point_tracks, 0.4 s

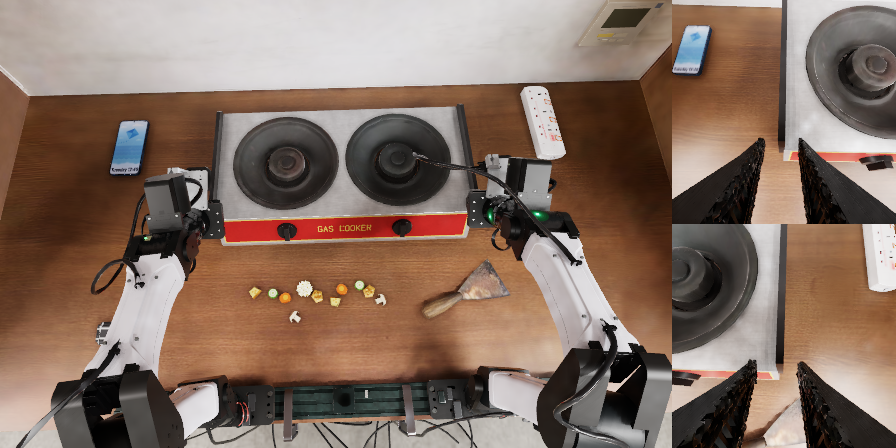R 289 -45 833, -3 -22 97, 100 -3 2, 37. L -256 -27 829, -1 -28 96, 100 -3 1, 37. Camera 899, -1 -36 -93
0: (505.3, 213.5, 0.716)
1: (465.5, 202.3, 0.833)
2: (493.8, 201.4, 0.834)
10: (188.4, 227.8, 0.714)
11: (222.4, 209.9, 0.829)
12: (193.7, 210.8, 0.829)

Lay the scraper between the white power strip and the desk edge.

0: (501.1, 230.9, 0.675)
1: (467.0, 215.9, 0.795)
2: (497.9, 227.6, 0.792)
10: (159.3, 256.4, 0.670)
11: (187.8, 231.7, 0.788)
12: (158.6, 243.6, 0.783)
